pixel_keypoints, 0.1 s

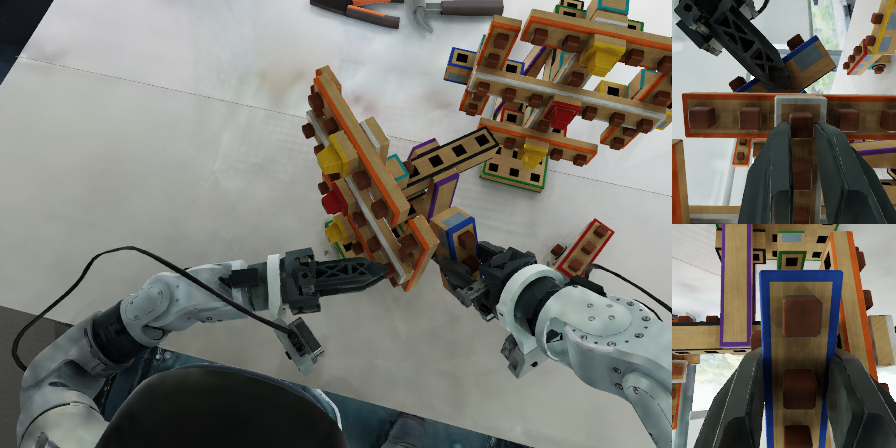R 128 36 506, -37 -29 88, -86 46 -22, 31. L 42 51 516, 99 -11 3, 2 37 93, 13. Camera 687, 0 -38 -92

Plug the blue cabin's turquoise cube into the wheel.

R693651483626554482609567499 L426592500539577488540569512
